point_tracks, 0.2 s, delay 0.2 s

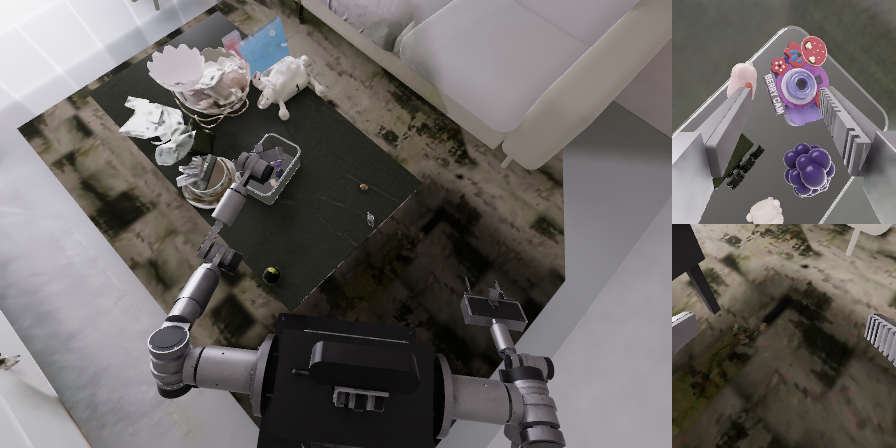R 470 188 1119, 11 -53 84, 99 13 -5, 92. L -255 -249 1323, 6 -20 98, 96 -25 -11, 39. Camera 1223, 2 -34 -94
0: (491.2, 309.3, 1.018)
1: (463.7, 279.8, 1.121)
2: (498.6, 284.3, 1.116)
10: (260.8, 159.5, 1.206)
11: (276.7, 156.9, 1.320)
12: (262.3, 161.1, 1.327)

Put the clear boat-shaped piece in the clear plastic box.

0: (491.2, 309.2, 1.018)
1: (463.7, 279.7, 1.121)
2: (498.6, 284.4, 1.116)
10: (271.0, 158.3, 1.126)
11: (287.8, 157.1, 1.240)
12: (272.3, 161.0, 1.247)
